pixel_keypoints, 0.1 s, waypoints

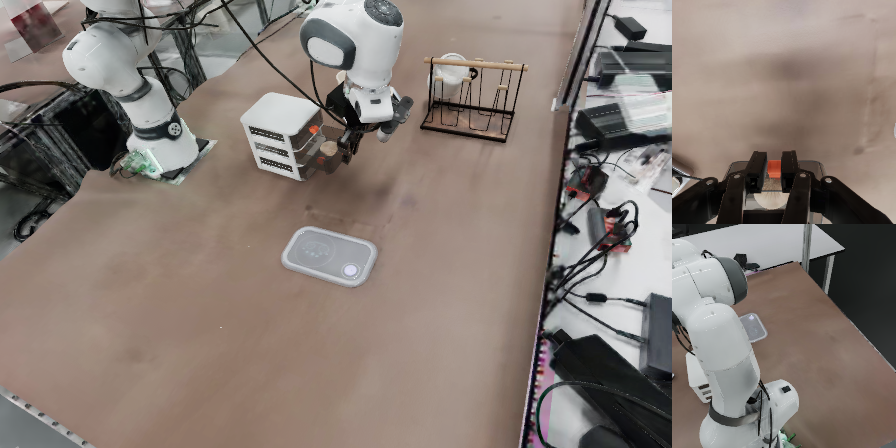R 34 -172 977, -12 51 85, -50 71 -49, 15. Camera 708, -12 -65 -75

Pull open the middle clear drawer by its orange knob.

R536346489525398485522405492
